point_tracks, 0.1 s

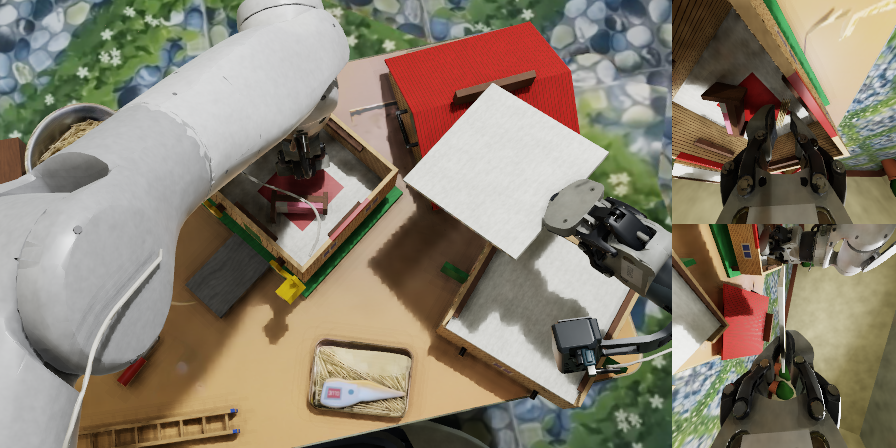R 208 -19 783, -71 -54 45, -23 -43 -88, 5. L -41 -79 946, -1 25 97, -22 -95 24, 17. Camera 949, 0 -25 -97
0: (673.1, 276.3, 0.729)
1: (558.5, 209.5, 0.794)
2: (558.6, 197.7, 0.772)
10: (295.6, 114.0, 0.830)
11: (296.0, 139.1, 0.950)
12: (302.8, 169.4, 0.941)

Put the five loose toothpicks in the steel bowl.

0: (673.1, 276.3, 0.729)
1: (558.5, 208.4, 0.791)
2: (558.6, 198.8, 0.774)
10: (298.0, 117.3, 0.830)
11: (299.6, 142.8, 0.950)
12: (305.7, 170.4, 0.942)
